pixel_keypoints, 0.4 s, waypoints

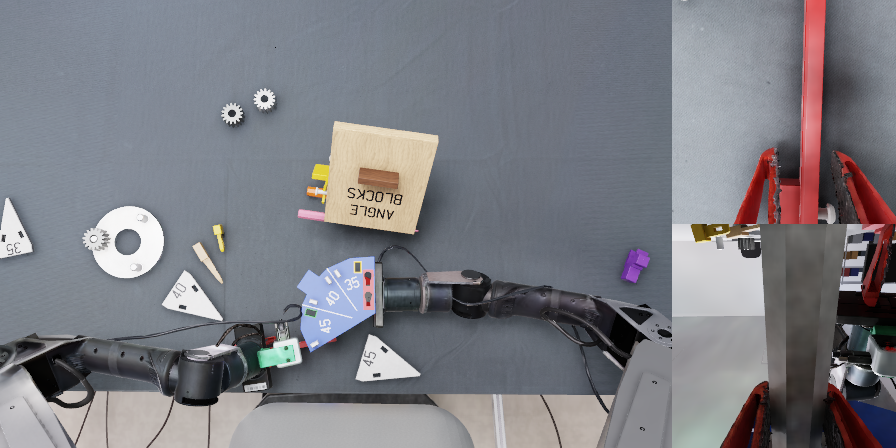R 0 118 882, -100 0 -1, 0 99 -11, 24. L -118 230 951, 34 5 94, 19 97 -12, 29. Camera 995, -1 -11 -99

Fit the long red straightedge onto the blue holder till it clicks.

R571604499501594500501611503 L405707509441705508437670508
